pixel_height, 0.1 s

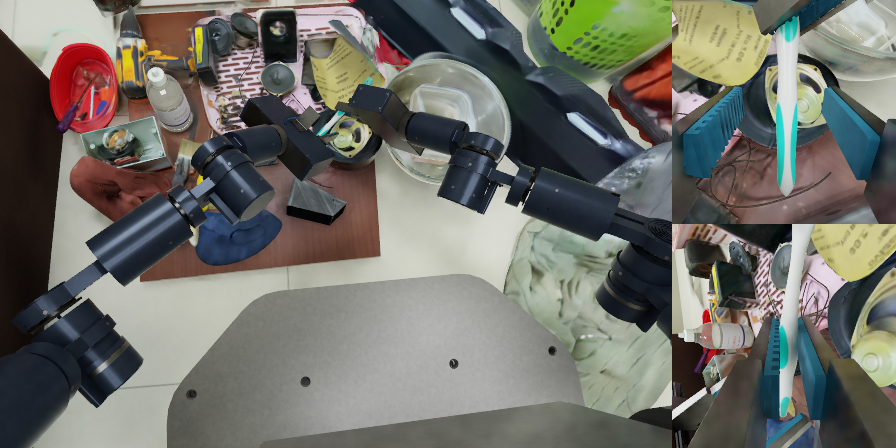R 96 796 416, -62 61 48, 64 76 -14, 10. L 57 809 381, 56 67 49, 68 -4 -73, 46. Camera 974, 10 97 22, 99 -10 0

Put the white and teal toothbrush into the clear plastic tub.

R355106176497504495490 L325128165500501500499
